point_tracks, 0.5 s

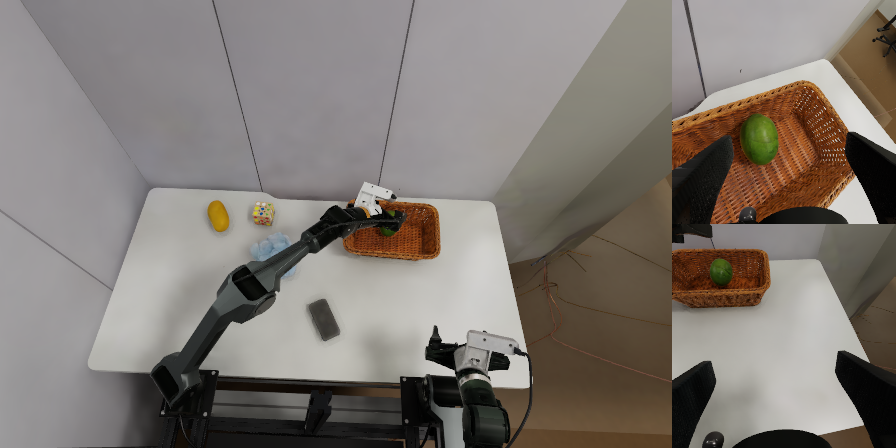R 273 244 816, 12 -39 91, 99 9 -9, 100. L 145 -35 1048, 61 -13 78, 77 31 -55, 99. Camera 1060, 2 -51 -86
0: (471.8, 376.0, 0.706)
1: (432.5, 331.3, 0.821)
2: (488.1, 337.9, 0.810)
10: (363.8, 216.6, 0.954)
11: (405.7, 218.0, 1.015)
12: (369.9, 205.9, 1.080)

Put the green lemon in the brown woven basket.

10: (361.3, 217.0, 0.950)
11: (402.2, 220.1, 1.016)
12: (365.7, 207.8, 1.079)
